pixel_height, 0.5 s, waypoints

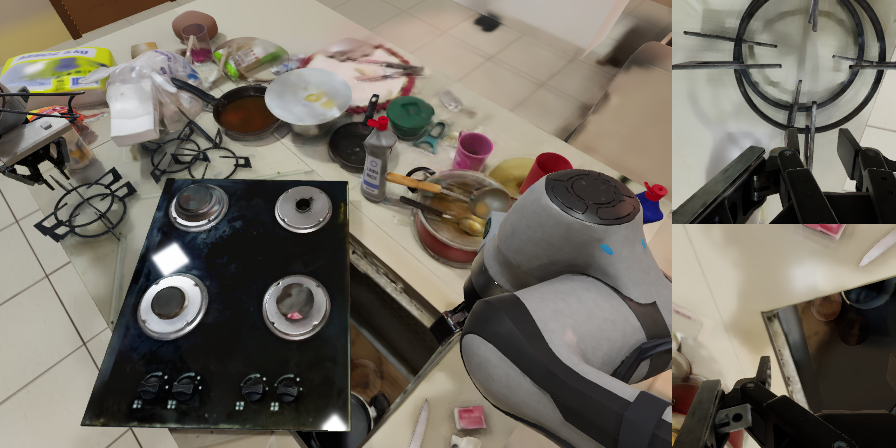R 210 580 182, 0 100 0, -88 0 -47, 88. L -651 662 547, 0 100 -5, -56 -4 -83, 35. Camera 764, 0 84 54, 100 0 0

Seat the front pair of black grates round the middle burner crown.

R465324184500500500501 L061183084501500503499
